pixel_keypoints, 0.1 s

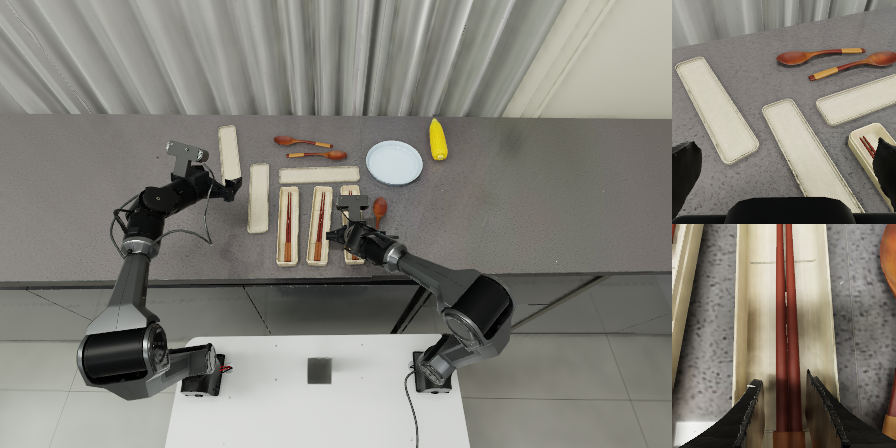R 46 25 918, -4 -4 100, 100 -2 3, 19. L -274 -113 824, 29 -40 87, 94 31 -17, 97. Camera 826, 2 -51 -86

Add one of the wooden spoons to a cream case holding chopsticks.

R524510472513506476526506476 L350453500406439500362418500
